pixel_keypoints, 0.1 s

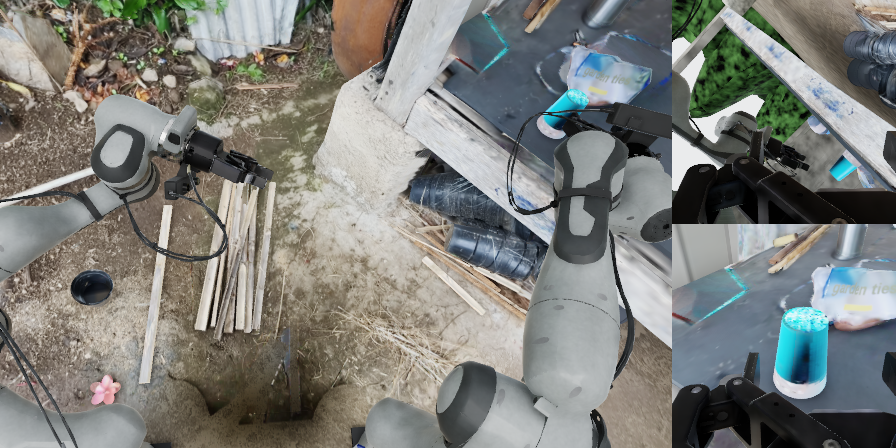R 540 -217 910, 13 -65 75, 97 24 3, 88. L -135 -89 882, 91 40 11, 1 -29 96, 87. Camera 1241, 15 -47 -87

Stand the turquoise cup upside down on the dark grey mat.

done
